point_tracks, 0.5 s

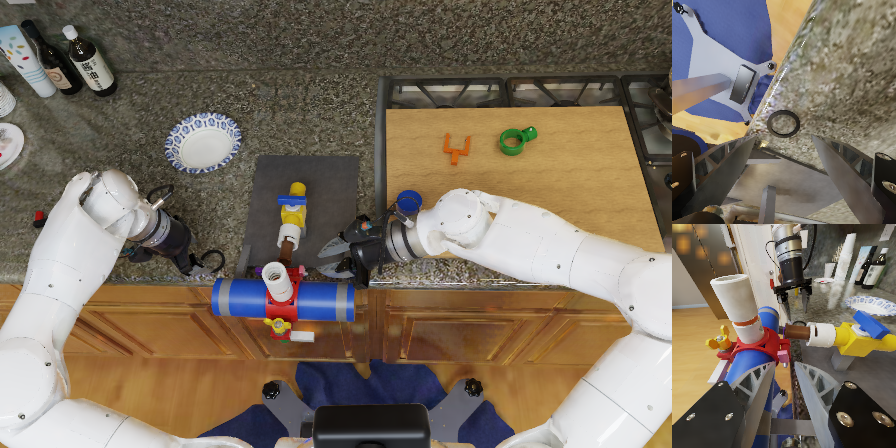R -25 72 992, -83 26 50, 6 -84 53, 23. L -289 68 1116, 29 35 89, -46 -76 45, 72. Camera 1031, -7 -48 -87
0: (376.8, 246.8, 0.932)
1: (322.0, 271.6, 0.981)
2: (323.6, 251.7, 1.004)
10: (170.6, 237.0, 1.009)
11: (195.3, 238.7, 1.137)
12: (210.1, 272.3, 1.095)

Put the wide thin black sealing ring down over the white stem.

0: (376.9, 246.9, 0.932)
1: (322.1, 271.6, 0.981)
2: (323.7, 251.9, 1.003)
10: (176.6, 241.4, 1.028)
11: (200.3, 242.3, 1.156)
12: (215.0, 275.8, 1.114)
